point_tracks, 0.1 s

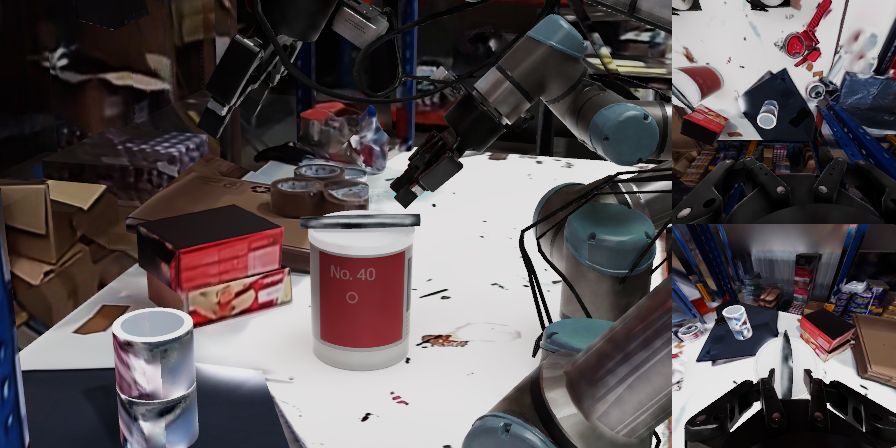R 94 -44 1432, -70 69 18, -7 -32 94, 50. L -107 -100 978, -48 76 44, -30 33 -90, 88. Camera 670, 0 -94 -33
0: (463.0, 133.6, 1.410)
1: (405.2, 200.3, 1.399)
2: (398.6, 185.9, 1.465)
10: (282.2, 16.2, 0.926)
11: (203.2, 135.2, 0.930)
12: (247.2, 109.1, 1.026)

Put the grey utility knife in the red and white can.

0: (463.1, 135.3, 1.410)
1: (405.3, 202.1, 1.399)
2: (398.5, 187.4, 1.465)
